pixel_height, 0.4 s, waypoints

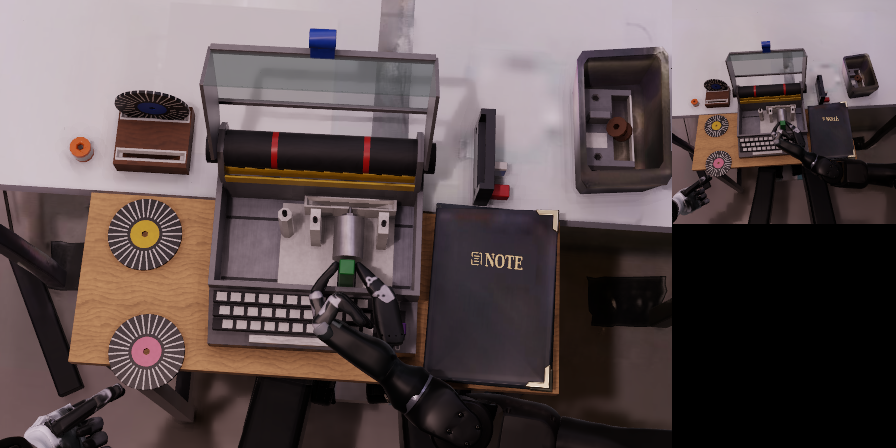R 13 1159 294, -5 25 97, -100 -9 -2, 18, tips -28 94 160, -33 136 174, -34 100 113, -51 109 108, -69 116 101. L -260 1268 167, 79 11 60, -21 97 10, 17, tips -11 113 151, -9 160 146, 8 124 97, 22 122 94, 44 125 93. Camera 1267, 0 96 28, 100 0 0

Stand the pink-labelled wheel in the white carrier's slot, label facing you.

R348266108500500500482t500500500i500500500m500500500 L120382000496496504505t500501500i500499500
